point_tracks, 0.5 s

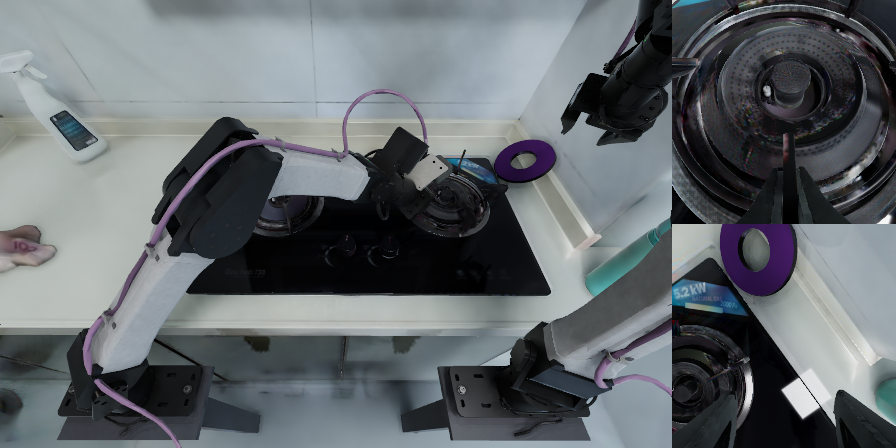R 434 -158 508, 23 28 93, 82 46 -34, 51. L 199 -57 664, 66 10 74, 48 70 -53, 5. Camera 544, 0 -60 -80
0: (634.8, 83.1, 0.396)
1: (562.6, 126.1, 0.520)
2: (607.9, 140.8, 0.496)
10: (396.5, 189.0, 0.575)
11: (426.8, 202.8, 0.658)
12: (419.8, 195.6, 0.671)

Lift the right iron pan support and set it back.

0: (634.8, 83.3, 0.396)
1: (562.8, 126.3, 0.520)
2: (607.4, 140.8, 0.496)
10: (407.3, 147.7, 0.499)
11: (445.8, 160.1, 0.573)
12: (439.2, 154.0, 0.584)
